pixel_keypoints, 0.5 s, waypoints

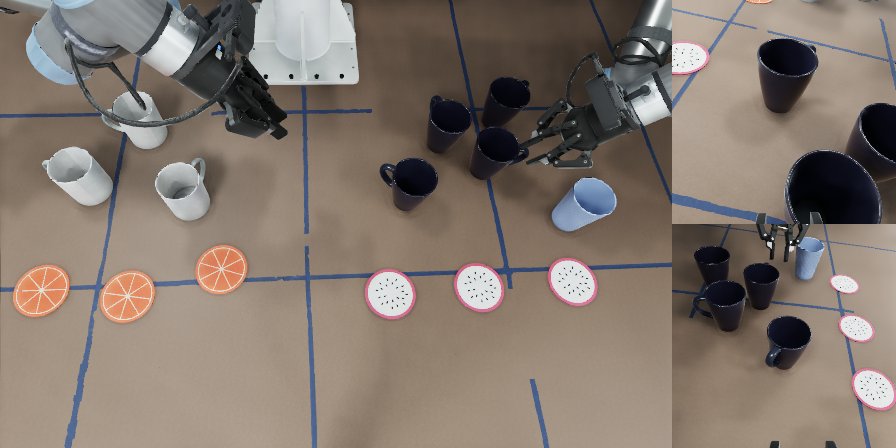R -90 -156 663, 61 38 69, 6 85 -52, 35. L 375 -137 823, -68 33 65, -22 -94 25, 34. Camera 808, 5 -40 -92

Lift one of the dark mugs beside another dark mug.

R381279500443334498443368502 L727370544661392541670431540
